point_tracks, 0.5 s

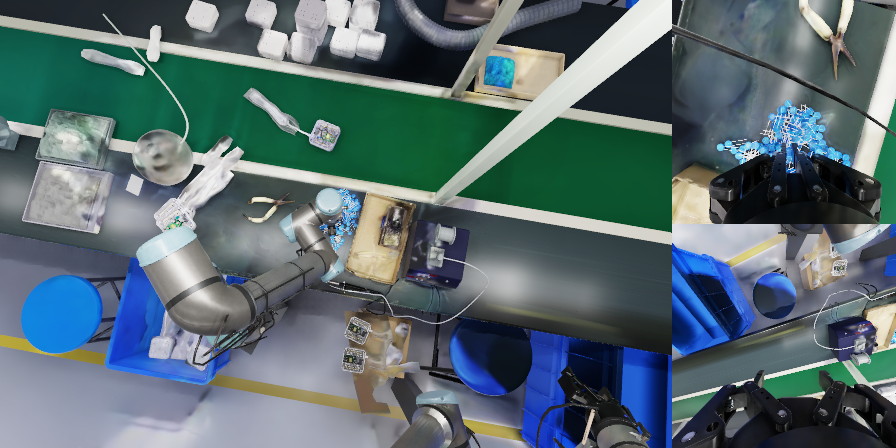R 579 363 860, 24 -27 93, -87 -49 8, 88. L -17 -13 1328, 0 16 99, -8 -98 16, 12. Camera 1338, 0 -17 -99
0: (606.6, 418.6, 0.748)
1: (605.0, 391.4, 0.855)
2: (562.5, 367.4, 0.864)
10: (330.7, 214.1, 1.210)
11: (330.9, 216.0, 1.331)
12: (331.6, 224.7, 1.326)

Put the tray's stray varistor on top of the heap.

10: (330.7, 214.4, 1.211)
11: (330.7, 213.6, 1.334)
12: (331.8, 227.7, 1.325)
